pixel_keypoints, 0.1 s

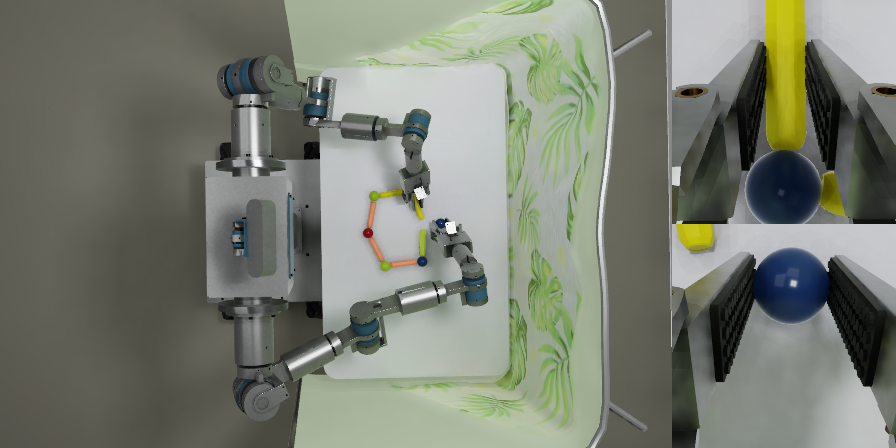R 329 -2 1952, -7 -34 94, 99 -17 2, 33. L 257 -61 1976, 15 44 89, -93 37 -2, 18. Camera 1991, 2 0 -100

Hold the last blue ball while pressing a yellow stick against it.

R612520498597500498610497498 L579444500576474500585469500
